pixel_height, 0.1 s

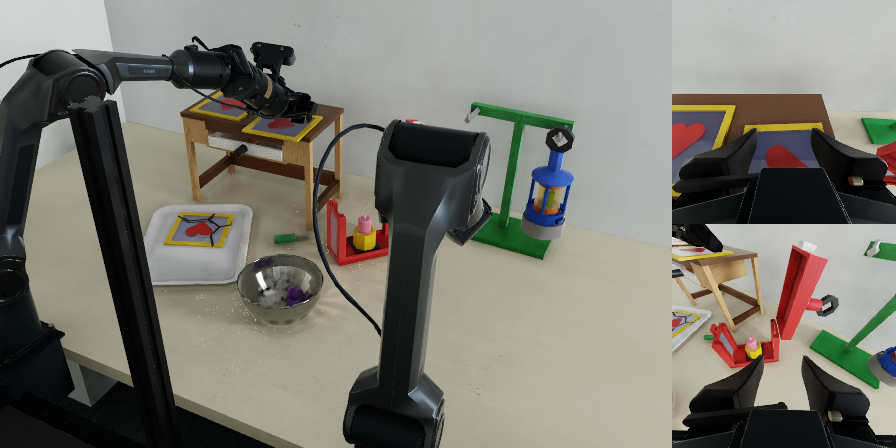R 141 564 916, -11 49 86, 99 -3 15, 49. L -86 491 1144, 34 61 71, 90 1 -43, 70. Camera 706, 0 54 84, 100 0 0

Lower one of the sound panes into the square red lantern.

R407212139498489501501 L290114211496499502501
